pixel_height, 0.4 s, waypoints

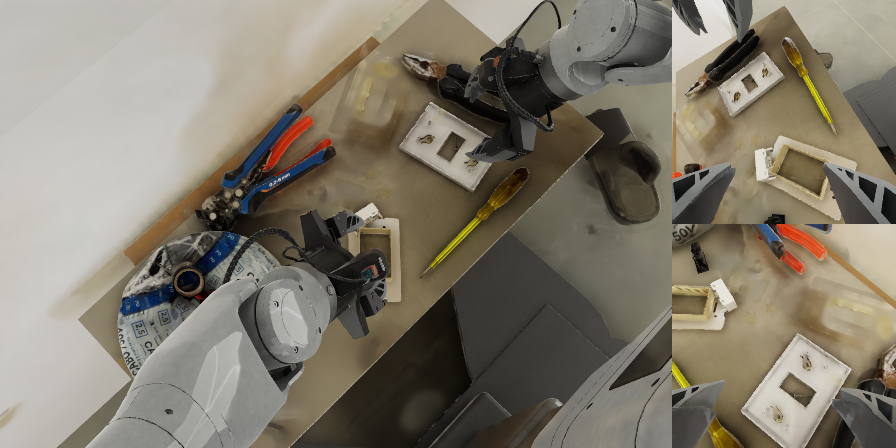R 181 986 457, -51 86 -1, 0 1 100, 78. L 38 963 280, 45 73 52, 39 36 -85, 58. Camera 1113, 0 95 31, 100 0 0

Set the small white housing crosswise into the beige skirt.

R477122127500500500501 L363249137503556528500
